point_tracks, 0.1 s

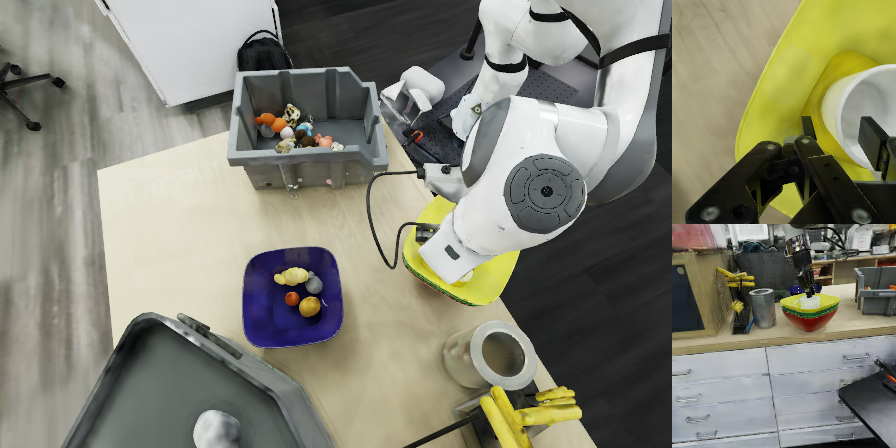R 210 39 617, 5 19 98, 99 8 -7, 38. Camera 703, 0 -44 -90
0: (463.5, 233.9, 0.499)
1: (427.5, 242.6, 0.619)
2: (457.4, 245.2, 0.615)

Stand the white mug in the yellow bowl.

0: (481.4, 218.4, 0.439)
1: (438.3, 230.8, 0.559)
2: (471.8, 233.4, 0.554)
